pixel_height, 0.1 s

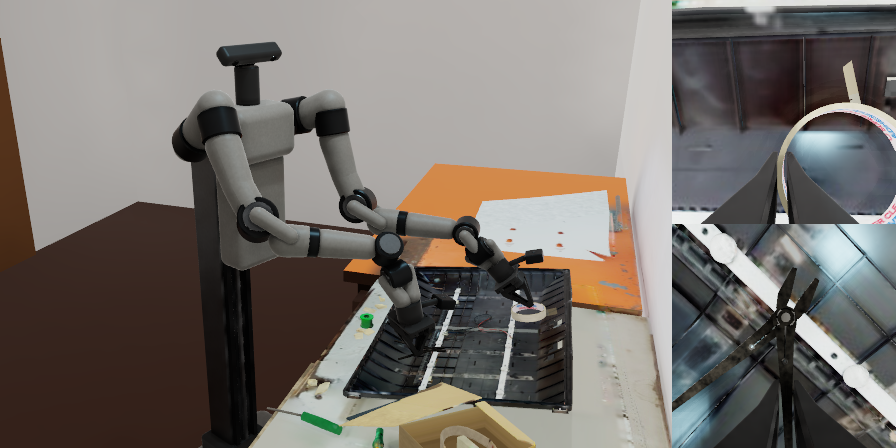R 182 791 1332, 20 97 10, 44 0 -90, 9. L 486 770 1533, 66 72 -20, -29 0 -96, 5. Base. Camera 839, 0 34 94, 100 0 0

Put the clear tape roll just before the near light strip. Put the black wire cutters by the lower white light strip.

R417351049500500500513 L527299075500499501495
